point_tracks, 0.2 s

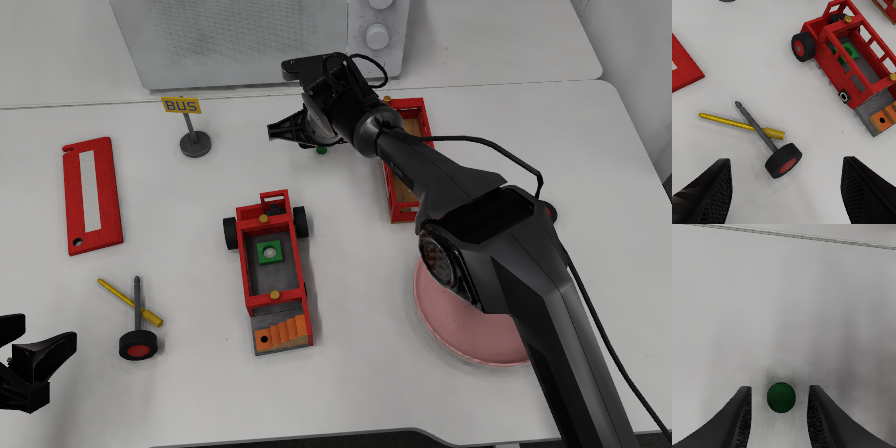R -22 -140 851, -10 3 99, 98 -15 10, 30. L -293 110 540, 36 -20 91, 92 22 -31, 59. Camera 693, 0 -53 -85
0: (328.1, 116.5, 0.732)
1: (305.7, 135.9, 0.849)
2: (337.5, 131.6, 0.854)
10: (-91.8, 394.2, 0.431)
11: (69.5, 347.4, 0.528)
12: (9.2, 324.4, 0.552)

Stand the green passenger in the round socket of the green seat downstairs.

0: (327.5, 115.3, 0.730)
1: (304.9, 134.4, 0.847)
2: (337.2, 130.2, 0.852)
10: (-91.8, 394.0, 0.431)
11: (70.0, 347.4, 0.527)
12: (8.8, 324.0, 0.553)
